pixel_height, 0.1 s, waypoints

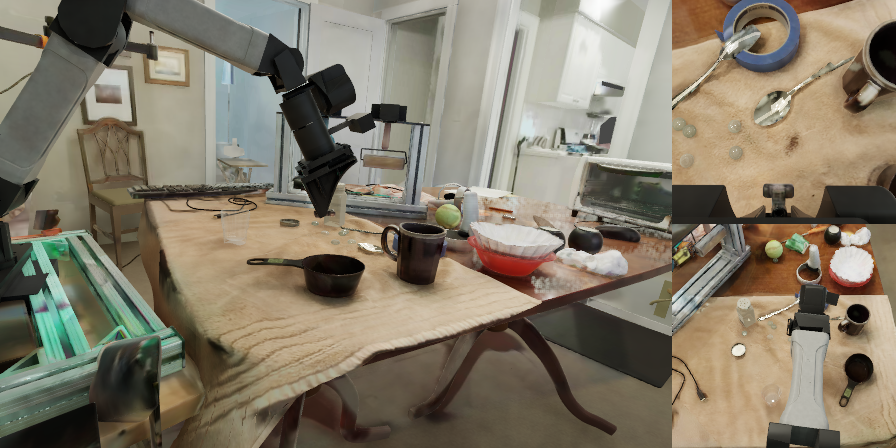R -19 144 663, 47 87 11, 19 2 -98, 20. Camera 232, 2 25 97, 100 -8 0

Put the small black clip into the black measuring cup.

R325216089499508501484
